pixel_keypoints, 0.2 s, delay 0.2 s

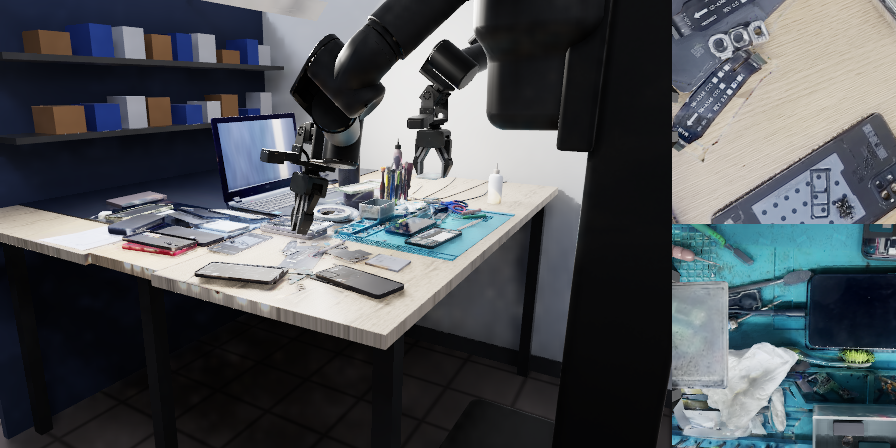R 267 -140 1426, 1 97 25, -84 -13 53, 63. L -83 5 1192, -22 97 12, -53 -22 82, 18. Camera 352, 0 -97 -26

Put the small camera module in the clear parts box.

R597360500609427502583423499 L475433501462506499467510504
